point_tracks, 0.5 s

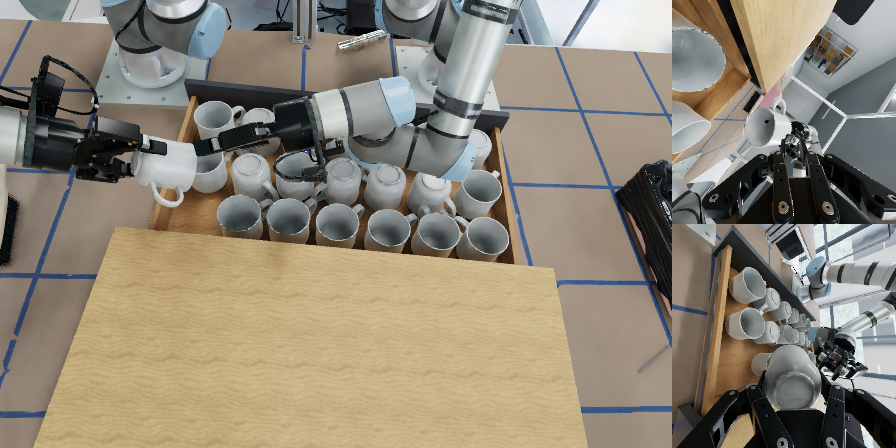R -284 -99 689, 78 9 62, 60 -37 -71, 74. L -198 -114 658, -96 26 -8, 12 13 -98, 26. Camera 795, 7 -49 -87
0: (67.9, 146.1, 0.615)
1: (147.4, 174.6, 0.722)
2: (165.8, 146.1, 0.655)
10: (282.1, 129.2, 0.668)
11: (201.9, 147.5, 0.635)
12: (207.3, 148.9, 0.681)

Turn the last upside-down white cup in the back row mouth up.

0: (63.3, 162.3, 0.639)
1: (152.8, 163.3, 0.706)
2: (150.3, 153.0, 0.655)
10: (279.1, 128.9, 0.665)
11: (197.9, 145.7, 0.630)
12: (203.1, 147.7, 0.675)
